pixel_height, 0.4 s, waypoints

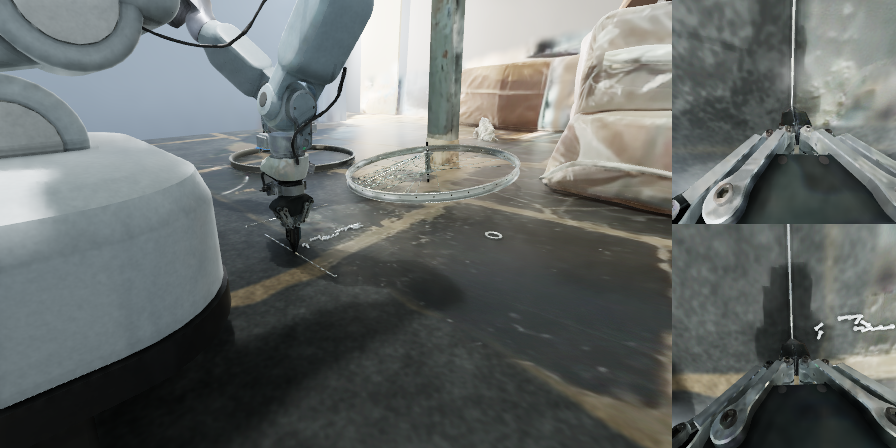R -95 327 677, 0 100 1, 77 -1 64, 1. L -133 328 919, 0 100 0, 64 0 -77, 1. Camera 338, 0 37 93, 100 1 0

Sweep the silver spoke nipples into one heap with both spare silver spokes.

R294249011500501500499 L291211011500500500499
